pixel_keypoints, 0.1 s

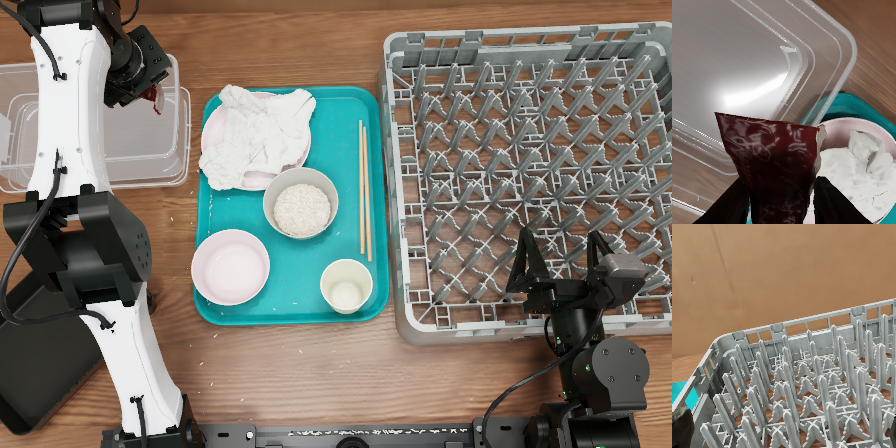R 287 21 739, -3 -92 38, 97 6 23, 93. L -278 -203 845, -3 7 100, 81 -59 6, 30. Camera 914, -1 -33 -95

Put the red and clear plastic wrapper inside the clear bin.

R742665500 L253248494285266494273305495
